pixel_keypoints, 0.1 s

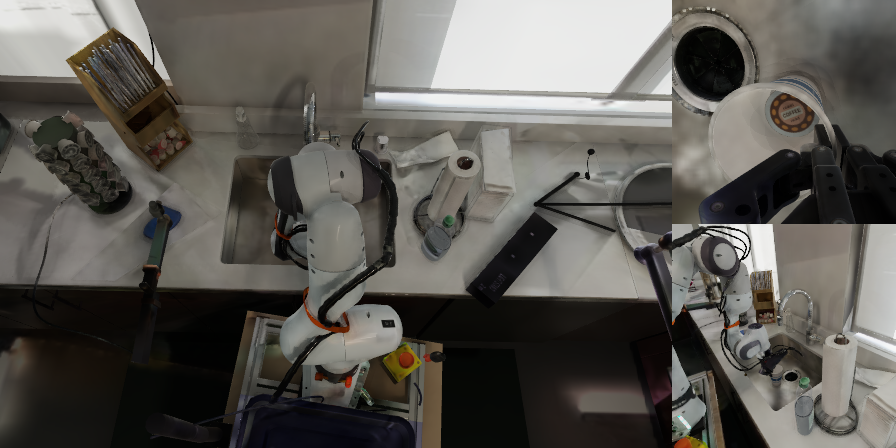R -82 40 1479, -7 30 95, 24 93 -28, 8. Camera 1278, 2 -44 -90

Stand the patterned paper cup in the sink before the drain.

R477502500475510501478525499
